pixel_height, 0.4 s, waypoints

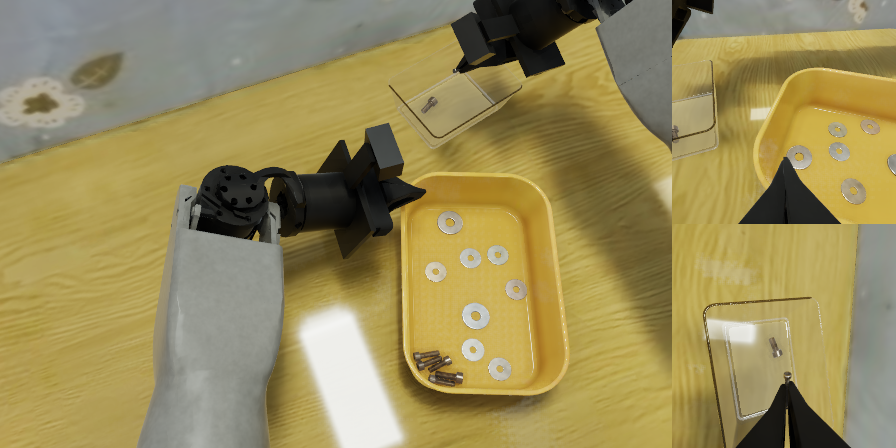R 153 570 449, -52 85 10, -41 -34 85, 2. L 84 587 290, 88 40 27, 28 2 -96, 0. Camera 662, 0 92 40, 100 0 0

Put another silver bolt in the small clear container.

R474056089498502499498 L413203065497499502500
